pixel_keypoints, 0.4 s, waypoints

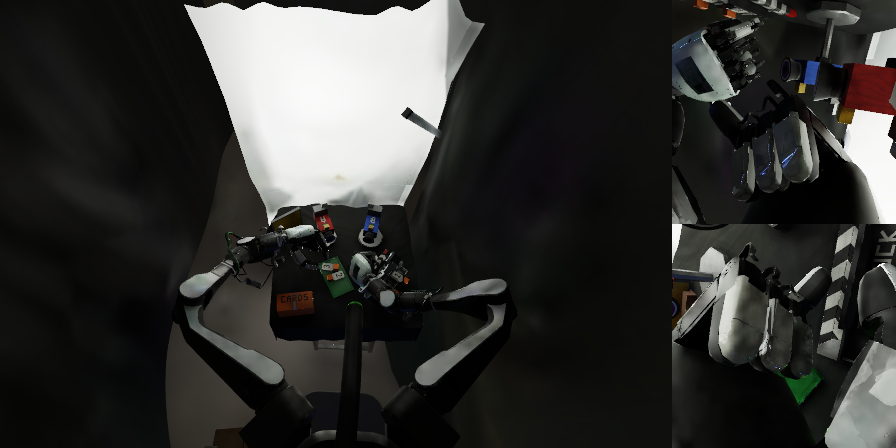R 144 152 1250, 34 20 92, 76 51 -39, 24, tips 34 94 65, 35 47 70, 21 72 4, 37 72 -9, 51 70 -22. L -48 121 1156, 70 66 -28, 72 -65 26, 27, tips 27 -99 81, 26 -46 83, 14 -73 20, 29 -74 7, 44 -78 -6. Camera 1182, -1 -54 -84

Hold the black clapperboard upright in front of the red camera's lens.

R531564522534563521546575518t500499500i500500500m500500500 L461519500491547501479565499t500501500i500500500
